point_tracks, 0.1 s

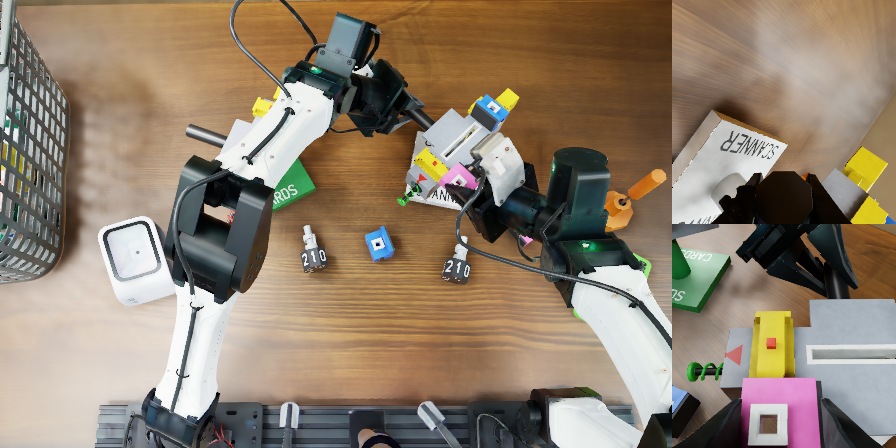R 183 -62 816, -57 -41 71, 72 -66 21, 40. L 121 -186 911, 72 0 69, 51 -68 -53, 20. Camera 906, -1 -30 -95
0: (531.5, 213.8, 0.731)
1: (449.1, 194.7, 0.810)
2: (477.2, 167.8, 0.822)
10: (359.9, 96.6, 0.828)
11: (418.8, 98.6, 0.901)
12: (404.2, 118.2, 0.922)

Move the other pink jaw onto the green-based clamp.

0: (537.0, 219.0, 0.727)
1: (454.0, 198.2, 0.806)
2: (480.2, 172.2, 0.817)
10: (360.0, 96.5, 0.828)
11: (417.9, 99.9, 0.902)
12: (405.4, 116.7, 0.920)
